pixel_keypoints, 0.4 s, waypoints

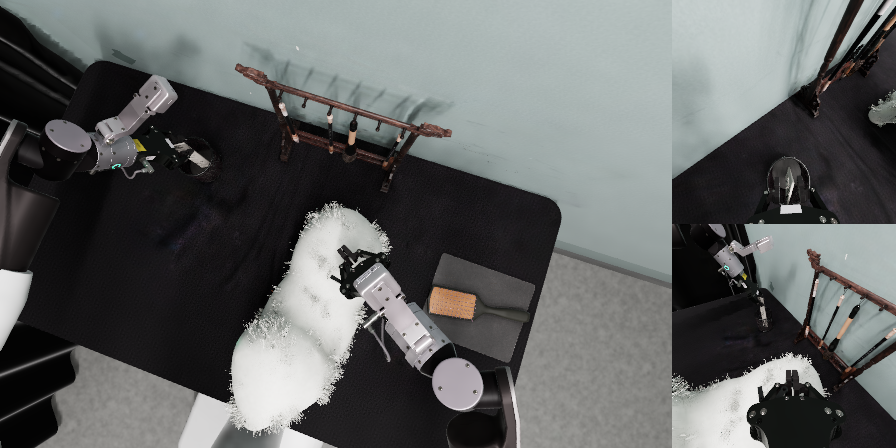R 15 47 654, -56 -62 54, 76 -65 4, 0. L -313 -157 822, 37 -22 90, 59 81 -5, 26. Camera 972, 0 -7 -100

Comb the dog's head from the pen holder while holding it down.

R556625500 L299389499352395499342374498
